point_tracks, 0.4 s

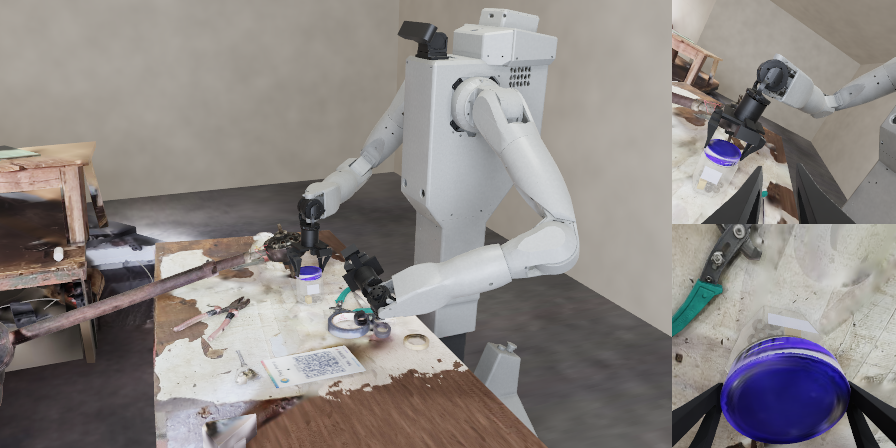R -85 150 2048, -2 96 28, -86 13 -50, 86. L 43 89 1776, -34 -51 79, 84 -54 2, 24. Camera 948, 0 -94 -34
0: (309.7, 235.0, 2.015)
1: (323.8, 268.2, 2.075)
2: (294.6, 273.8, 2.022)
10: (368.2, 281.4, 1.681)
11: (358.3, 252.1, 1.776)
12: (344.9, 260.6, 1.775)

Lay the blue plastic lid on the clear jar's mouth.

0: (307.4, 235.8, 2.015)
1: (322.3, 268.3, 2.074)
2: (294.8, 274.8, 2.026)
10: (368.1, 281.4, 1.681)
11: (358.4, 252.0, 1.776)
12: (344.6, 260.8, 1.775)
